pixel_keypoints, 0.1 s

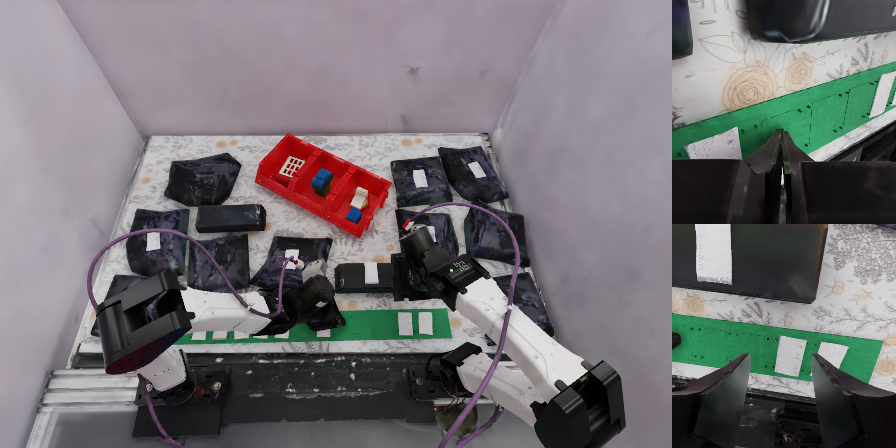R 163 153 858, -14 10 98, 99 -6 14, 48. L 13 232 906, 54 11 84, 82 -32 -48, 0. Camera 912, 0 -52 -85

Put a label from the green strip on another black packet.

R584641523555630523580630518 L476653505506644506499646506
